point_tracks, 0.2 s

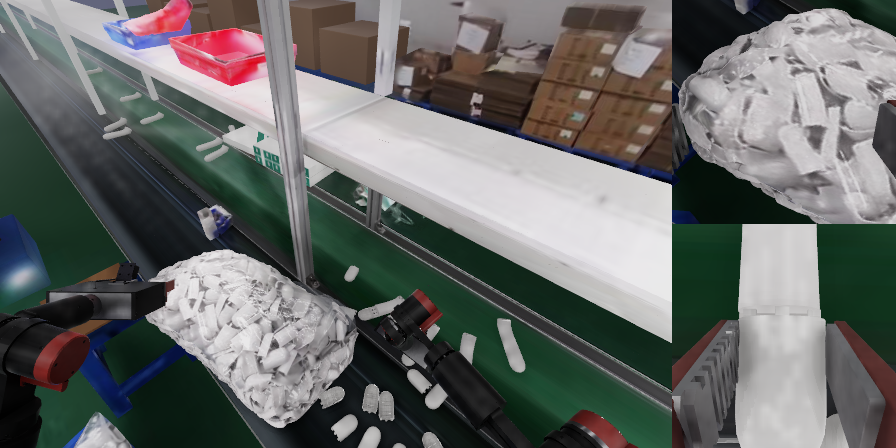R 204 326 830, 34 44 83, 72 44 -53, 32. L -377 125 651, 1 -1 100, 100 1 -1, 70. Base. Camera 828, -1 -75 -66
0: (407.3, 343.7, 0.731)
1: (406.3, 343.4, 0.844)
2: (423.3, 356.3, 0.816)
10: (108.2, 299.9, 0.531)
11: (173.0, 285.7, 0.651)
12: (129.1, 285.3, 0.652)
base: (0.000, 0.000, 0.000)

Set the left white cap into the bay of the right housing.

0: (407.2, 344.2, 0.732)
1: (407.0, 344.5, 0.844)
2: (422.2, 356.1, 0.819)
10: (108.2, 299.8, 0.531)
11: (172.9, 285.7, 0.651)
12: (129.1, 285.2, 0.652)
